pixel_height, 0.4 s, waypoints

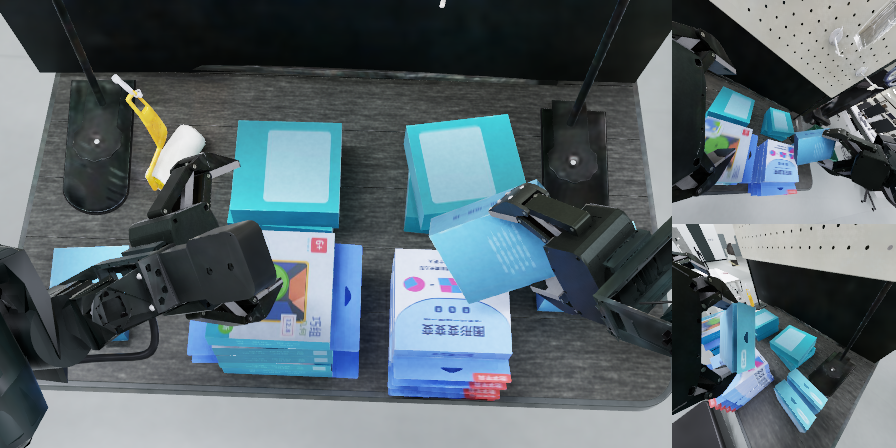R 165 686 304, -47 71 52, 50 70 -51, 84. L -68 677 320, 56 56 61, 33 53 -78, 106. Camera 907, 0 91 42, 100 0 0

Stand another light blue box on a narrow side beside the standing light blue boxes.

R599270199516482454487 L189234192477456492501
